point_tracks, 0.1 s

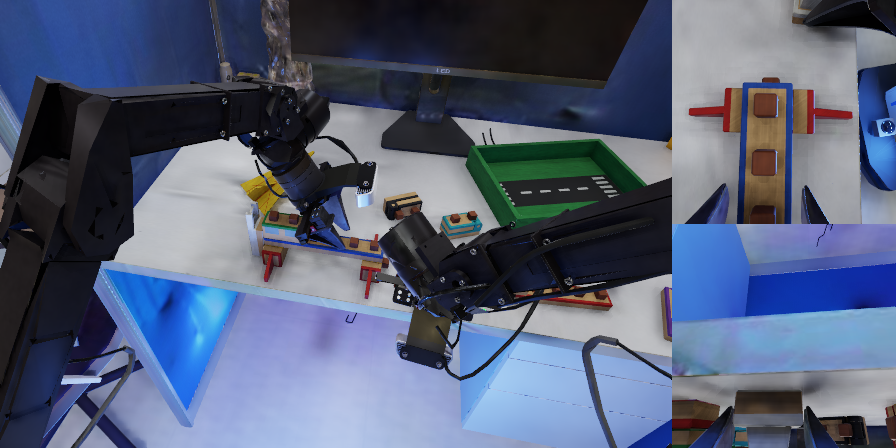R 149 99 639, 16 14 98, -95 -23 19, 39. L 7 15 649, 51 68 53, -18 68 -71, 40. Camera 536, 3 -71 -71
0: (439.5, 289.7, 0.522)
1: (452.5, 294.0, 0.634)
2: (414.2, 284.1, 0.645)
10: (297.8, 176.4, 0.585)
11: (337.1, 248.0, 0.627)
12: (343.9, 220.9, 0.670)

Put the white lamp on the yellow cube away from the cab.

0: (438.8, 291.0, 0.523)
1: (438.4, 292.4, 0.638)
2: (425.4, 289.1, 0.642)
10: (290.0, 151.6, 0.555)
11: (332.7, 227.3, 0.600)
12: (339.6, 199.0, 0.642)
